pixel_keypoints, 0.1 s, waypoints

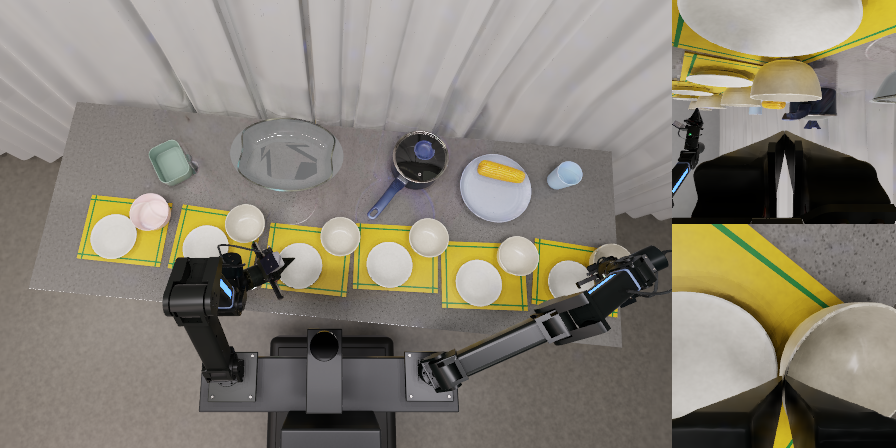R 764 134 1172, 26 8 96, 87 -46 -19, 2. L -126 103 1128, 80 -33 50, -48 -86 20, 0. Camera 1238, 1 -21 -98

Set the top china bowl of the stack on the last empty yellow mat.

R774571508754572506758569508 L418579500454550500457559500
